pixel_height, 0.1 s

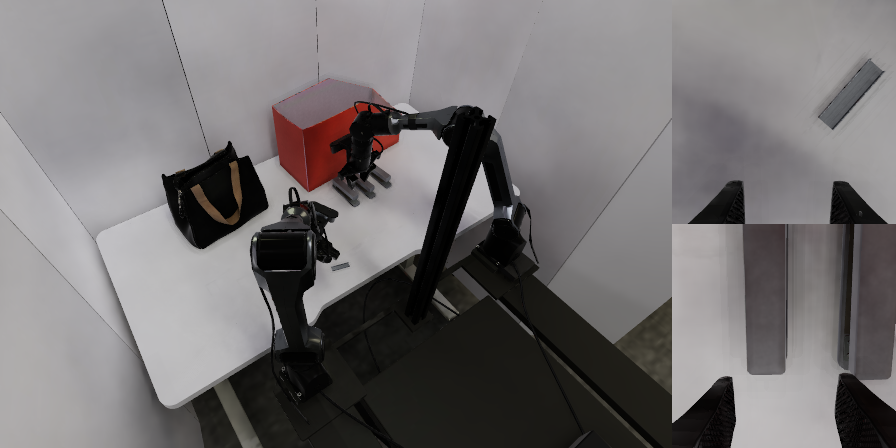R 62 902 899, -4 100 7, 79 -1 62, 44. L -48 905 634, 13 97 20, 85 -1 -53, 36. Camera 992, 0 78 63, 100 0 0

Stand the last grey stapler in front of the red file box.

R360181098500500499499 L318254087500500500501
